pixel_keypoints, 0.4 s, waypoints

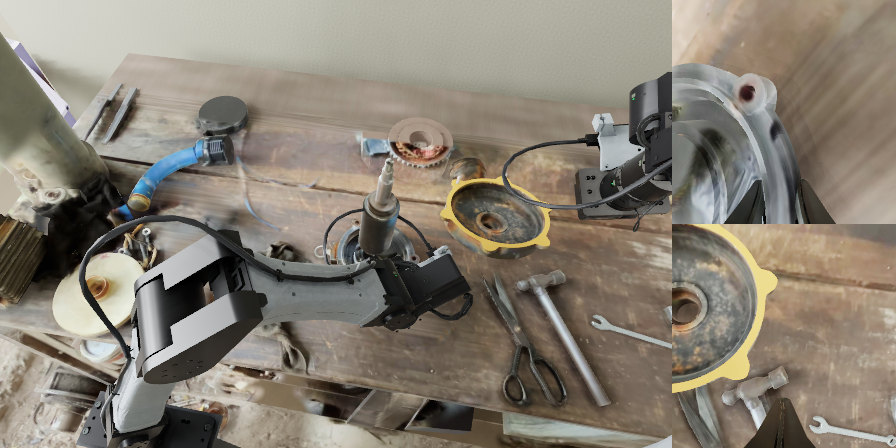R 394 -29 611, 19 18 97, 98 -3 -19, 0. L 118 103 742, 17 -8 98, 53 85 -2, 17. Camera 709, 0 -55 -84

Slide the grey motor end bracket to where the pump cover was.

R798440500749472500764471500 L585629450590605455584590454
